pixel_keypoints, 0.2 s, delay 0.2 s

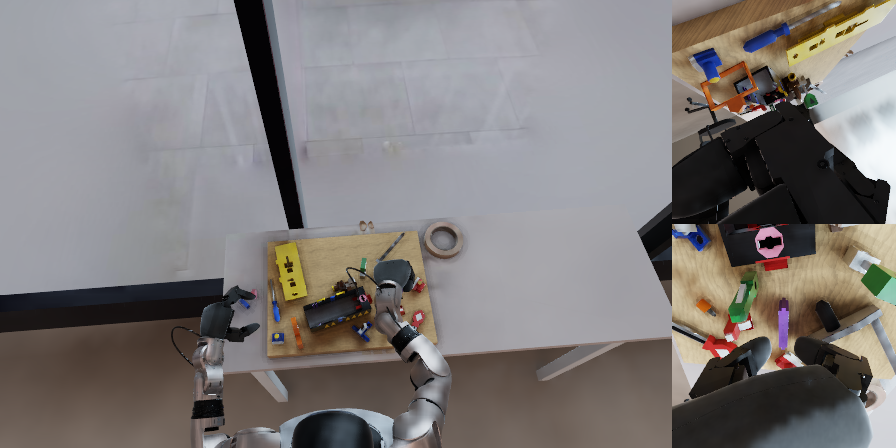R 150 159 1158, 27 44 86, -19 -85 49, 22, tips -11 62 126, -11 91 124, -47 34 57. L -195 204 1059, 88 -8 46, -14 -99 8, 54, tips 30 45 121, 32 108 127, 51 33 44. Camera 1173, -2 -49 -87

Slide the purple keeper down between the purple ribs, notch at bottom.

R551568502562606499557580503i500499500 L366643500416604500420655500t500500500i500500500
